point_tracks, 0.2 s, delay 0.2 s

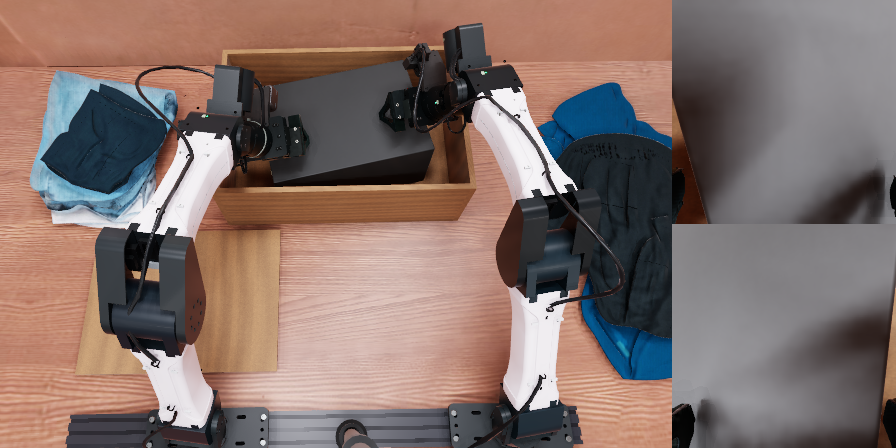R 127 -209 911, -48 -4 88, 86 -24 46, 91. L -99 -147 887, 35 -10 93, 93 -10 -36, 91. Camera 902, -1 -37 -93
0: (447.2, 100.9, 0.805)
1: (379.5, 116.4, 0.885)
2: (426.5, 108.3, 0.936)
10: (247.2, 139.2, 0.775)
11: (309.1, 138.4, 0.867)
12: (255.2, 148.2, 0.907)

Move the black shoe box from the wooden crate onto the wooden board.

0: (443.3, 100.3, 0.801)
1: (374.6, 116.1, 0.878)
2: (421.1, 107.3, 0.931)
10: (251.0, 139.1, 0.774)
11: (314.0, 138.6, 0.863)
12: (260.3, 147.5, 0.906)
